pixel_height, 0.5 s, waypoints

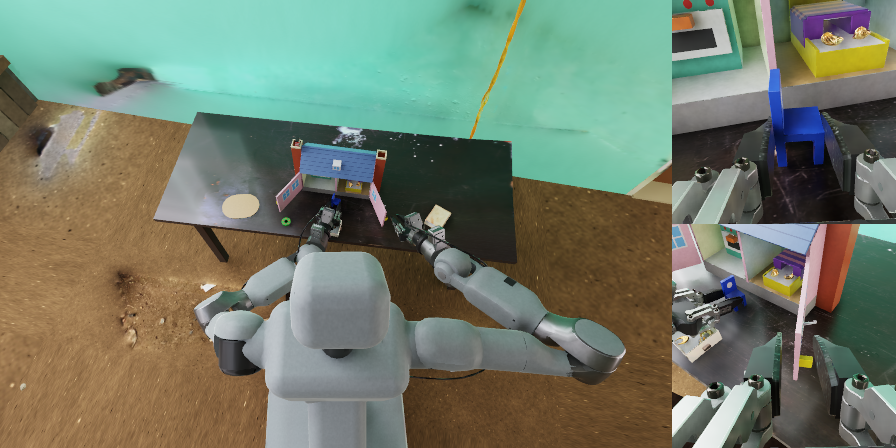R 206 1083 598, -38 50 78, 90 0 44, 23. L 5 1245 755, 29 27 92, 95 0 -30, 30. Camera 1274, 0 88 47, 100 -1 0

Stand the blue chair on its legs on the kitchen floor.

R395217191500500500501 L326189065501484499492
